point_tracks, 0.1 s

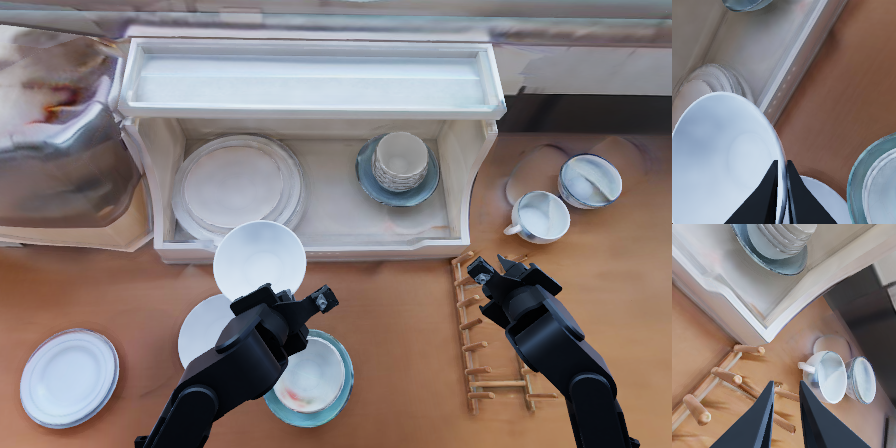R 262 67 680, -5 -49 87, 62 -69 -36, 20. L -77 112 644, 16 -28 95, 51 85 16, 7. Camera 782, 5 -38 -92
0: (531.5, 315.6, 0.576)
1: (488.3, 273.0, 0.687)
2: (506.8, 256.9, 0.673)
10: (260.5, 339.0, 0.530)
11: (290.8, 304.0, 0.646)
12: (281.6, 289.7, 0.642)

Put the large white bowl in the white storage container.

0: (531.5, 315.5, 0.576)
1: (488.1, 273.2, 0.687)
2: (507.1, 256.7, 0.673)
10: (286.2, 315.8, 0.546)
11: (308.8, 283.8, 0.662)
12: (301.9, 273.5, 0.659)
